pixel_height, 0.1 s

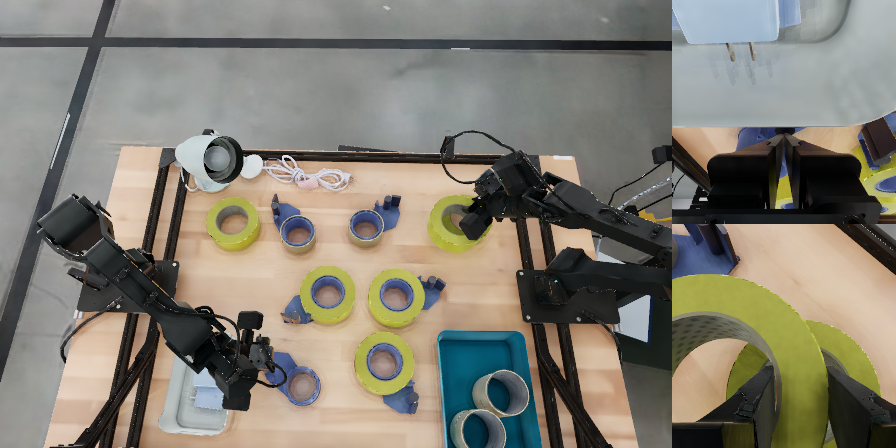R 308 926 472, -41 82 40, 70 0 72, 26. L -152 977 127, 42 90 -5, 9 1 100, 0. Camera 1040, 0 91 42, 100 0 0

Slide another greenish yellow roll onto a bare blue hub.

R461215114499497500474 L262365057501501503500
